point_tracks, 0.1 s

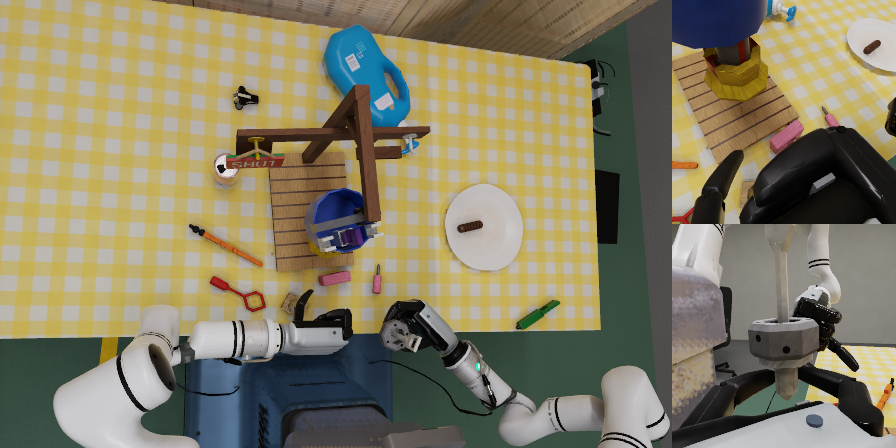R 92 200 877, -89 21 -39, -25 -97 6, 16, tips -7 81 131, -5 121 138, -14 89 85, -32 88 81, -51 93 79. L -12 148 894, 20 -50 84, 87 48 8, 70, tips 13 52 135, 14 139 143, 20 86 84, 37 87 77, 56 94 73. Camera 1032, 25 -9 -96
0: (439.5, 314.9, 0.925)
1: (389.0, 343.4, 0.876)
2: (383.8, 323.9, 0.878)
3: (-0.007, 0.081, 0.131)
4: (-0.005, 0.121, 0.138)
5: (-0.014, 0.089, 0.085)
6: (-0.032, 0.088, 0.081)
7: (-0.051, 0.093, 0.079)
10: (314.4, 350.4, 0.793)
11: (350.6, 314.9, 0.897)
12: (308.4, 292.4, 0.890)
13: (0.013, 0.052, 0.135)
14: (0.014, 0.139, 0.143)
15: (0.020, 0.086, 0.084)
16: (0.037, 0.087, 0.077)
17: (0.056, 0.094, 0.073)

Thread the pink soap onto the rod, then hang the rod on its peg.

0: (439.6, 315.4, 0.925)
1: (387.9, 339.1, 0.876)
2: (385.0, 328.4, 0.878)
3: (-0.007, 0.080, 0.131)
10: (325.7, 341.8, 0.809)
11: (355.8, 307.4, 0.919)
12: (308.6, 290.4, 0.910)
13: (0.013, 0.053, 0.135)
14: (0.015, 0.139, 0.143)
